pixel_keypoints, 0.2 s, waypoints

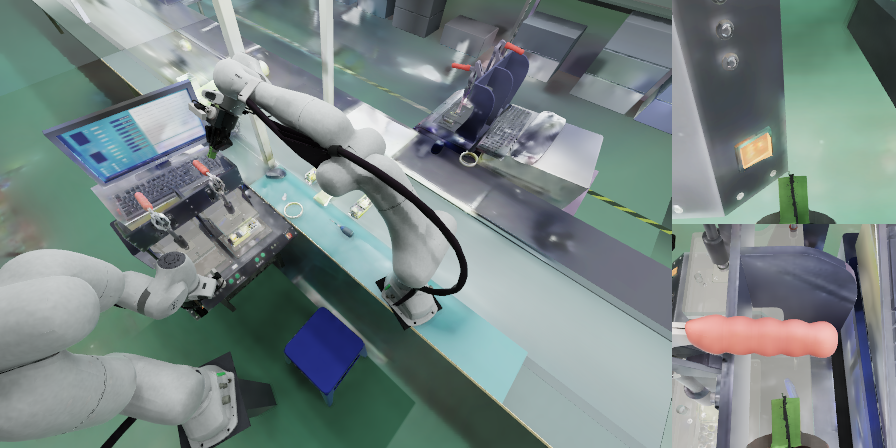R -442 -247 965, -49 81 32, -74 -58 35, 0. L -507 325 1009, -14 66 74, 73 57 -37, 0. Camera 1035, 0 -53 -85

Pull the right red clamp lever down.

R387354510377403508372396512 L356607498365630501364627497
